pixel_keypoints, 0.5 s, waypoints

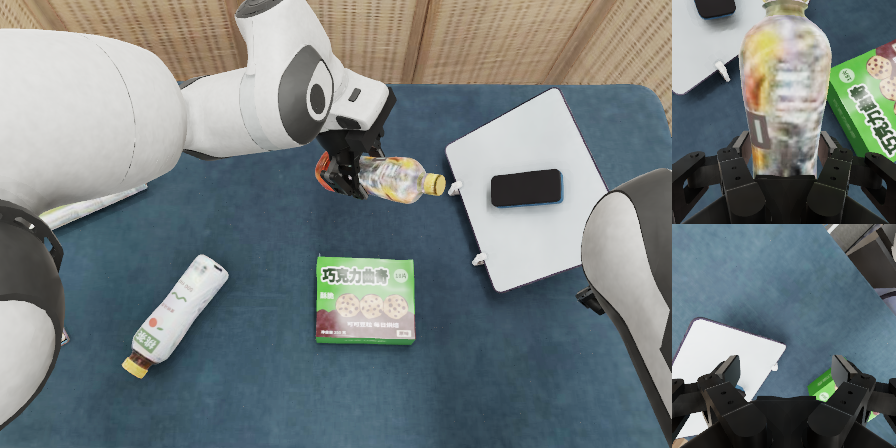R 320 57 590, 0 38 92, -70 66 -27, 81. L 53 -78 799, 41 51 76, -45 83 -32, 58. Camera 863, 1 -38 -92

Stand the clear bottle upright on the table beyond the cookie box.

R833518500 L477349541529434499538403483
